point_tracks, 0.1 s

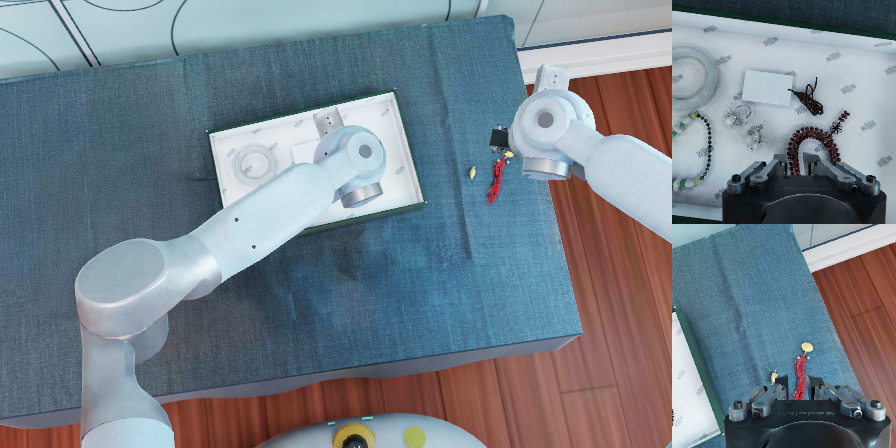R 274 -117 1227, 3 0 100, 98 20 -3, 20. L 9 -67 1329, -3 6 100, 94 -35 5, 19. Camera 1274, 0 -28 -96
0: (524.5, 142.4, 1.107)
1: (495.9, 148.0, 1.228)
2: (520.9, 153.0, 1.227)
10: (343.9, 176.6, 1.209)
11: (351.5, 181.1, 1.330)
12: (330.4, 188.9, 1.328)

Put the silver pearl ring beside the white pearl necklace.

0: (524.7, 142.4, 1.107)
1: (496.1, 148.0, 1.228)
2: (520.9, 153.0, 1.227)
10: (341.6, 173.6, 1.194)
11: (352.4, 177.7, 1.315)
12: (325.8, 186.8, 1.313)
